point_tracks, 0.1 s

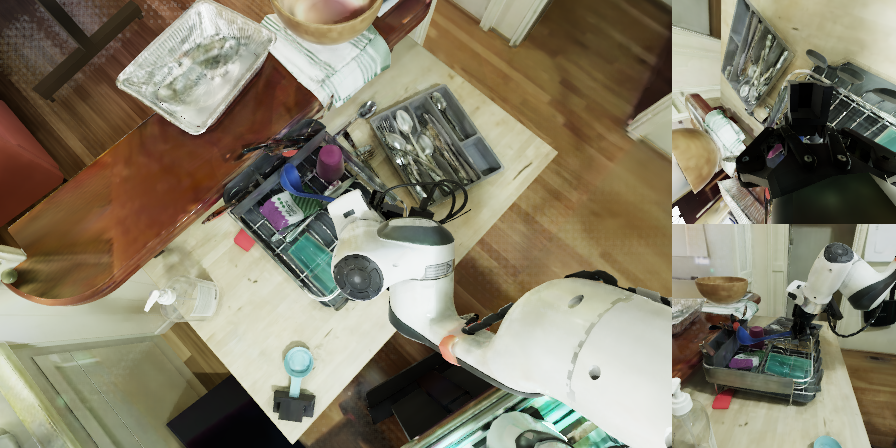R 82 -26 784, 16 -29 94, -27 91 32, 44. Camera 915, 0 -26 -97
0: (368.4, 228.3, 0.671)
1: (376.4, 199.4, 0.774)
2: (367.9, 225.4, 0.794)

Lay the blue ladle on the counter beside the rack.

0: (392.7, 231.9, 0.612)
1: (391.8, 214.5, 0.727)
2: (389.7, 225.7, 0.732)
